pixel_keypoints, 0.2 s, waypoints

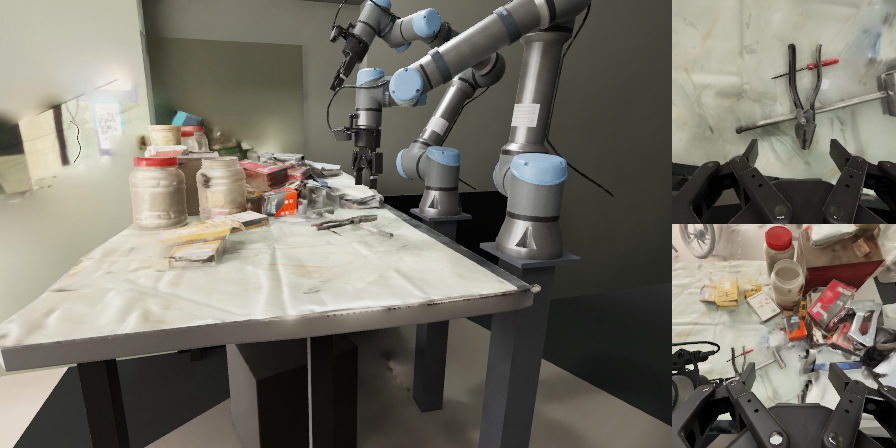R -5 -448 1241, -49 87 10, -20 -22 95, 88. L 86 -107 1094, -3 97 23, -38 -22 90, 88. Camera 289, 0 -97 -24

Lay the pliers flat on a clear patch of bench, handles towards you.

L527397534519452534535461537
